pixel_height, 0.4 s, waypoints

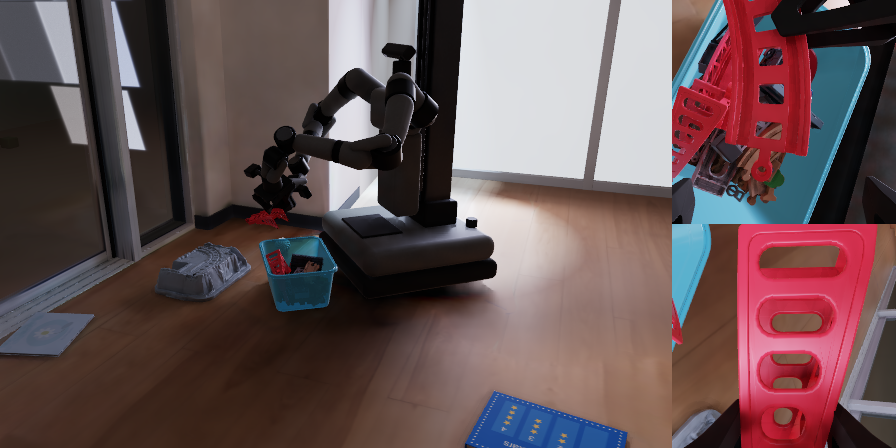R -207 628 1827, -30 43 -85, -41 -86 -30, 34. L -182 565 1731, 5 82 58, 68 -45 58, 71. Base. Camera 908, 0 34 94, 100 0 0

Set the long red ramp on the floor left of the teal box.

R275214278493496508466 L278204341500500499499 B500500500
